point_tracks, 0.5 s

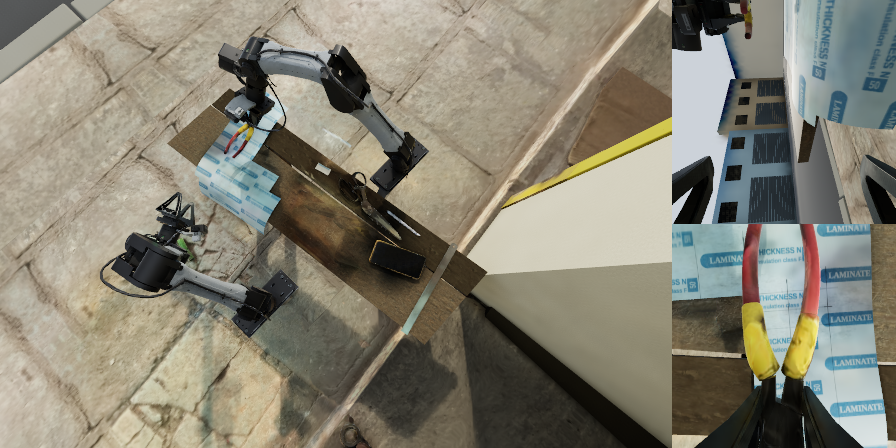R -261 -324 1034, -28 52 81, -82 -56 7, 25. L -480 -70 1045, 32 -92 23, -4 23 97, 97. Camera 1077, 1 -18 -98
0: (255.9, 88.3, 0.937)
1: (258.4, 124.6, 1.032)
2: (246.9, 116.9, 1.036)
10: (168.0, 236.9, 1.017)
11: (191.8, 207.1, 1.102)
12: (176.7, 196.0, 0.988)

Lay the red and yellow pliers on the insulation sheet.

0: (251.1, 83.3, 0.993)
1: (252.6, 118.0, 1.087)
2: (244.5, 112.3, 1.091)
10: (168.1, 236.9, 1.017)
11: (191.9, 207.1, 1.103)
12: (176.7, 195.9, 0.988)
